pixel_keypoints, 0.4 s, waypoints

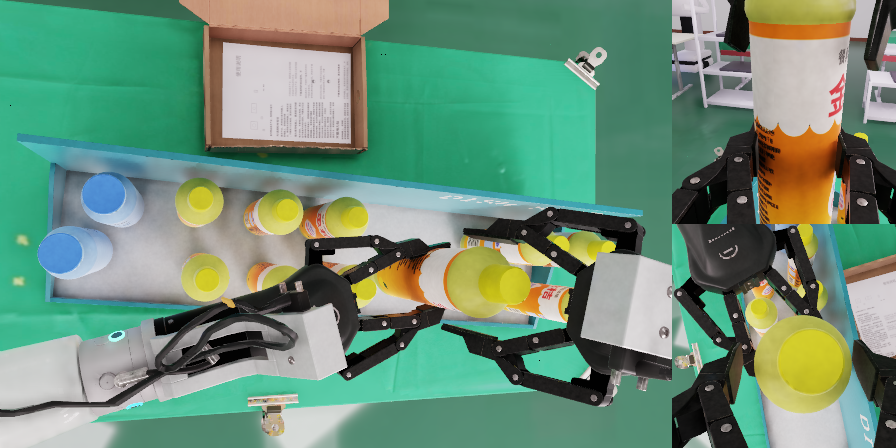R 101 45 455, -72 -11 68, 24 -97 10, 72. L 96 46 517, 93 -24 27, 24 97 4, 45. Camera 889, 26 -3 -96

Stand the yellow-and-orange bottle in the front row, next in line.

R786630502618630507633533499 L481631500612617500599534501
